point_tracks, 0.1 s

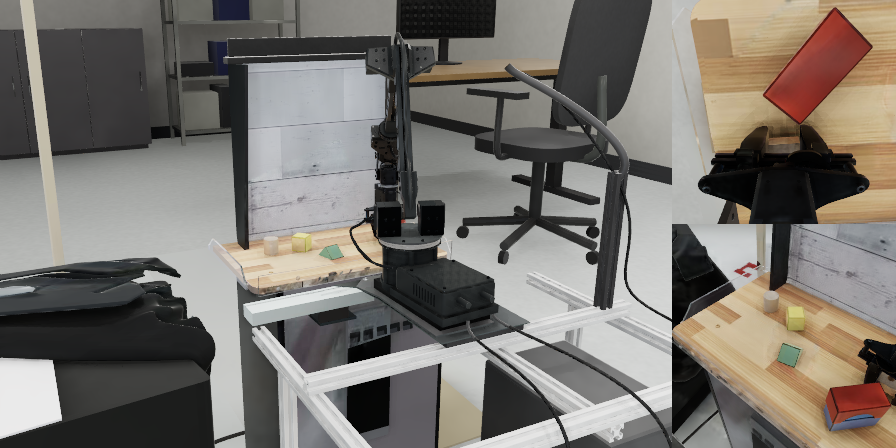R 104 18 1382, 1 97 26, -92 11 -37, 29. Camera 436, -1 -96 -29
0: (388.3, 174.0, 1.351)
1: (398.6, 231.5, 1.391)
2: (376.9, 234.3, 1.373)

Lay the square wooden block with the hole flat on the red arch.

0: (389.0, 141.7, 1.331)
1: (396.7, 200.7, 1.372)
2: (380.0, 202.8, 1.359)
